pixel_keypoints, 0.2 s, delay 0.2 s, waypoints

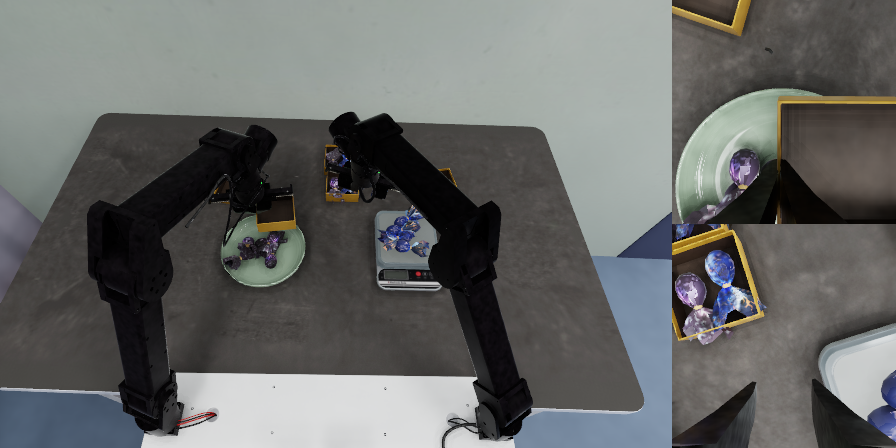R 66 -75 899, 7 28 96, 94 30 -15, 32. L -178 -30 882, -4 38 93, 99 -10 8, 2. Camera 827, 0 -55 -83

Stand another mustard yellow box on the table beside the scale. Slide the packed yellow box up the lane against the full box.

R538419499527450497546462496 L428465473438499477431500477
